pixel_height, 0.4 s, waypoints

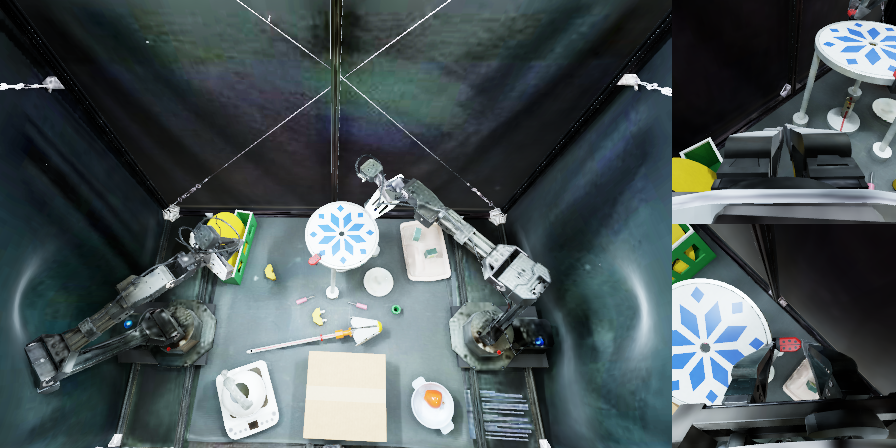R 122 1007 551, -34 88 33, 70 0 71, 40. L -259 979 411, 64 46 62, 70 -1 -72, 0. Camera 1250, 1 90 43, 100 -1 0

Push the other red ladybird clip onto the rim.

R371206246500500501460 L239242271500500500500
